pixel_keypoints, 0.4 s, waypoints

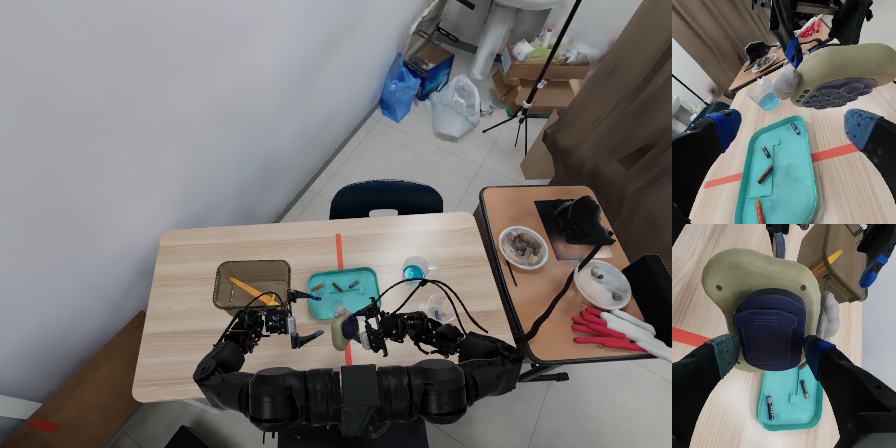R 48 292 1080, -82 16 55, -23 -97 -7, 52. L -44 260 1085, 99 -7 14, 8 100 -3, 86. Camera 1244, 0 -53 -85

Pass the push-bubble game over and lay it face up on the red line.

R561647515520654493518640490 L445636511489662503487603494
